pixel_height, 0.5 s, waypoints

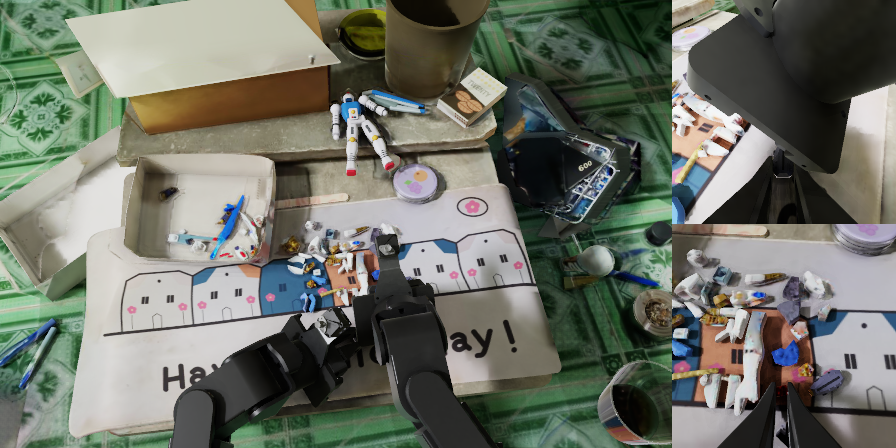R 64 774 300, -11 77 63, 98 -1 17, 9. L 25 772 234, 73 49 47, 54 0 -84, 16. Camera 787, 0 88 47, 100 0 0

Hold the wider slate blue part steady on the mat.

R389304055499489500493 L352338012499535501496
